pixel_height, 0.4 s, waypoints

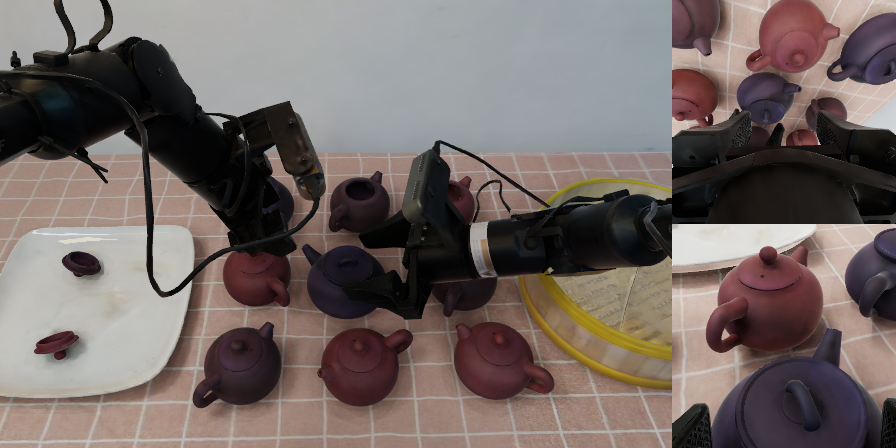R 24 491 398, -86 44 24, 25 -4 97, 68. L -70 425 405, 41 89 22, -30 -10 95, 61. Camera 554, -1 73 69, 100 1 0

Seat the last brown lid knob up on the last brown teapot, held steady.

R379223132493520520488 L222212139498490502501
